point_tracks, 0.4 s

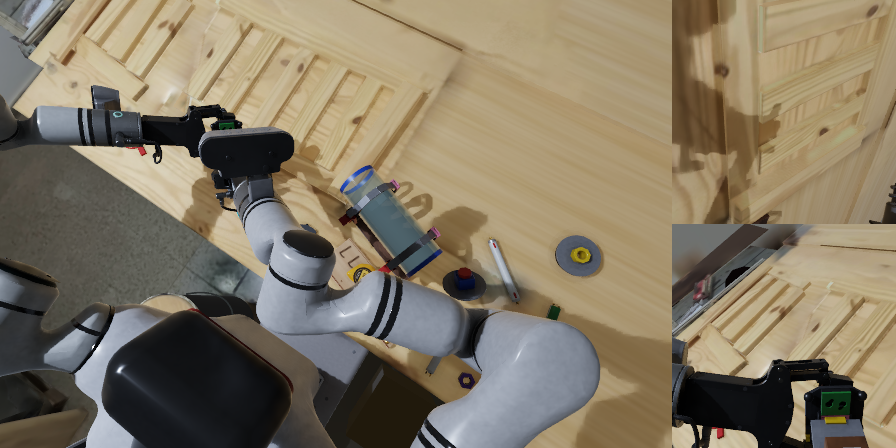R -163 -98 568, -40 -45 80, 92 -19 35, 30. L -206 -167 637, 87 -8 49, 24 -80 -56, 64. Camera 763, -10 -20 -97
0: (252.5, 192.7, 0.472)
1: (222.1, 167.0, 0.559)
2: (252.6, 163.1, 0.576)
10: (151.7, 130.7, 0.578)
11: (226.2, 111.9, 0.613)
12: (223.5, 154.6, 0.660)

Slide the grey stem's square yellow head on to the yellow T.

0: (252.6, 192.7, 0.472)
1: (231.4, 165.8, 0.564)
2: (243.7, 164.2, 0.571)
10: (152.9, 138.3, 0.591)
11: (223.4, 112.8, 0.612)
12: (226.5, 155.3, 0.663)
